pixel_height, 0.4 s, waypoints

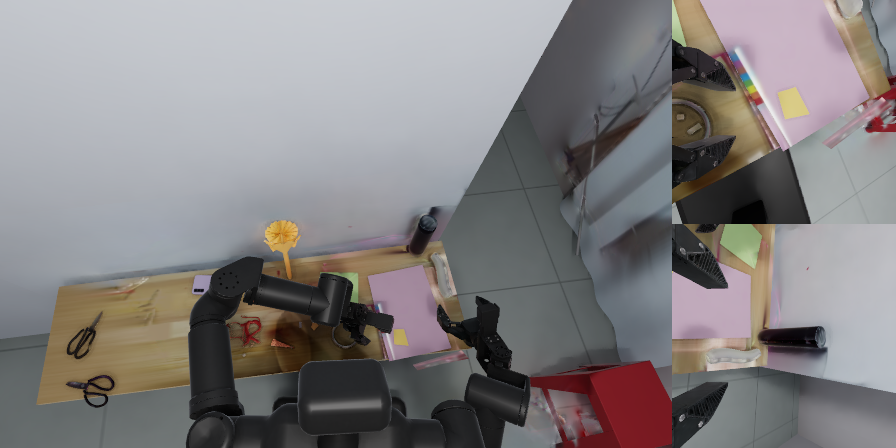R 340 1134 307, -19 57 80, 98 1 22, 108. L 91 1297 248, 34 94 -7, -29 3 -96, 59. Camera 1353, -1 90 44, 100 1 0

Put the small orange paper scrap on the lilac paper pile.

L324324051515544531501
